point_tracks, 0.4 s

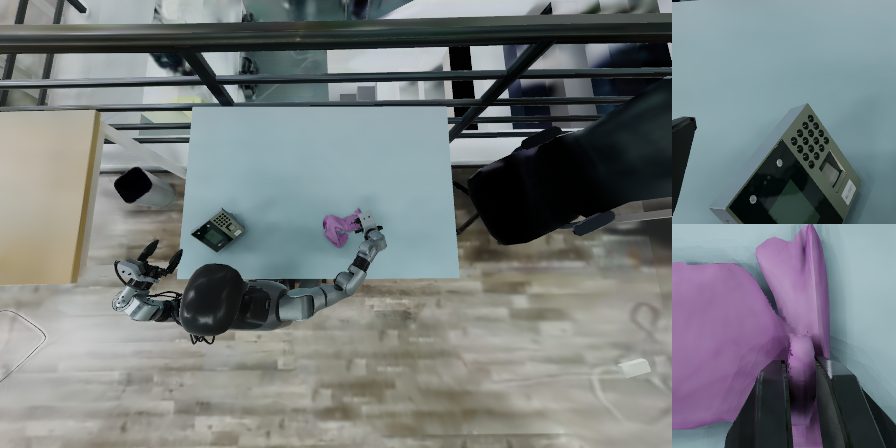R 118 -7 947, -21 -43 88, 94 -35 6, 9. L -531 75 690, 35 -85 38, 93 34 -11, 82. Camera 952, 0 -13 -99
0: (373.1, 235.6, 0.841)
1: (359.9, 223.5, 0.946)
2: (366.2, 221.2, 0.947)
10: (142.0, 283.9, 0.645)
11: (182.1, 253.3, 0.685)
12: (154.7, 241.9, 0.696)

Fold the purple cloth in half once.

0: (373.3, 235.5, 0.829)
1: (360.8, 223.0, 0.933)
2: (365.1, 221.4, 0.934)
